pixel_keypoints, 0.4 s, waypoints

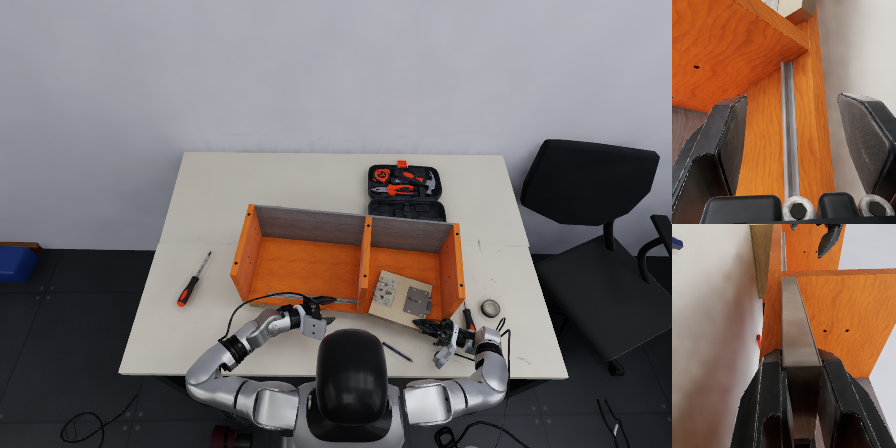R 212 264 1040, -95 -28 16, 2 -55 -84, 15. L -11 223 1024, 84 -9 53, -6 96 26, 49. Camera 1094, 2 -54 -84

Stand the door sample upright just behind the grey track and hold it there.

R622676490577651489579647500 L455643500495647501497607499
